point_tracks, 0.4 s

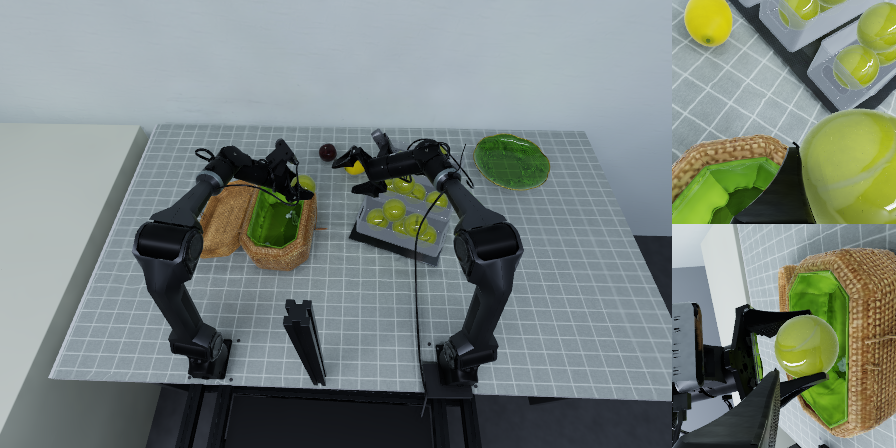R 28 -121 898, -82 13 56, 52 57 64, 91. L -87 -98 939, 71 19 68, 45 62 -64, 62. Camera 934, -1 -52 -86
0: (389.3, 166.5, 0.831)
1: (335.6, 162.0, 0.863)
2: (357.6, 190.4, 0.934)
10: (265.7, 174.8, 0.858)
11: (309.7, 196.3, 0.913)
12: (297.9, 179.4, 0.965)

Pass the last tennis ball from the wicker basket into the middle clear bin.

0: (388.1, 164.5, 0.826)
1: (333.7, 159.3, 0.854)
2: (355.4, 187.9, 0.928)
10: (280.9, 176.4, 0.857)
11: (325.7, 182.5, 0.915)
12: (315.9, 174.1, 0.948)
